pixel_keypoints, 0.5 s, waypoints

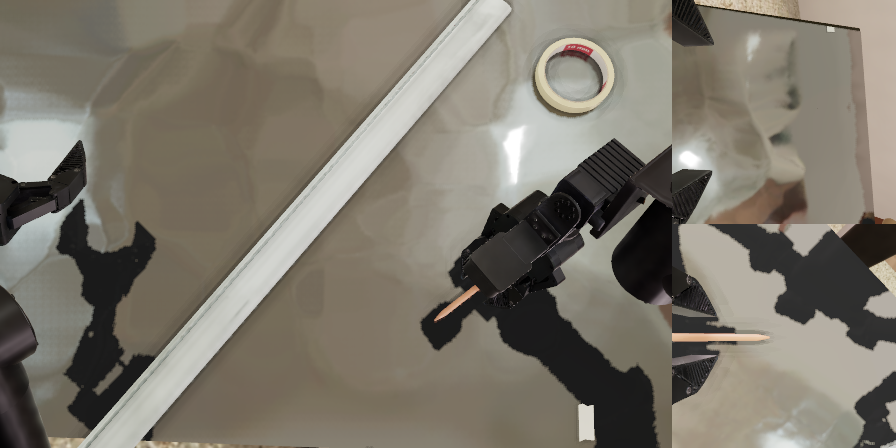R 179 71 1015, -28 43 86, -61 -77 19, 35. L -329 -104 934, 22 -63 75, 96 26 -6, 103. Camera 1039, 0 -24 -97

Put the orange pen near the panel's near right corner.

R688534522648603522638585516
